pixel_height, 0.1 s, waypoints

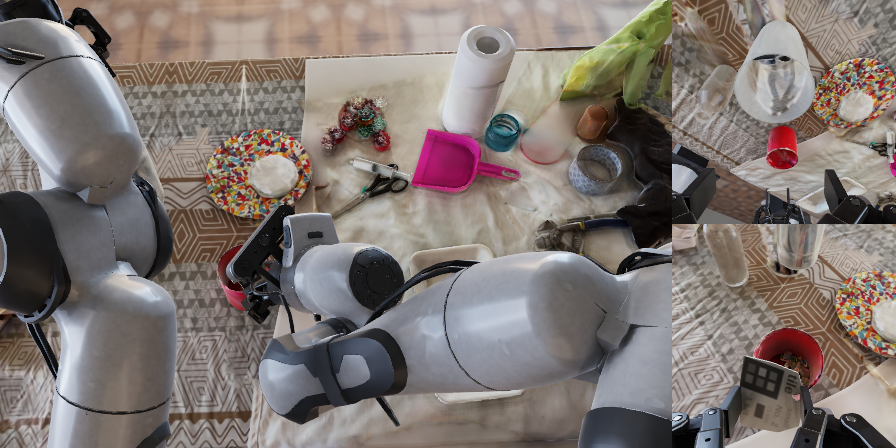R -117 960 392, -46 82 34, 57 -2 82, 52. L -365 788 614, 36 88 -30, 65 -1 76, 88. Camera 1112, 0 89 45, 100 0 0

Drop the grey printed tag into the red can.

R248264135503501505460 L089096324500499500499
